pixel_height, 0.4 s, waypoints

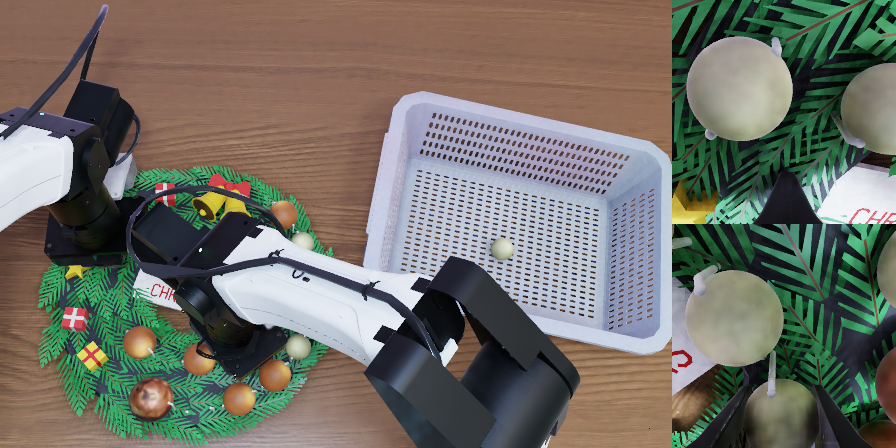R -23 797 201, 2 100 -3, 64 -3 -77, 27. L -167 803 301, 10 99 -4, 99 -10 6, 0. Camera 833, 10 91 41, 99 -11 0

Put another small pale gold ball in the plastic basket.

R277301152502488501496 L117263016501500500500
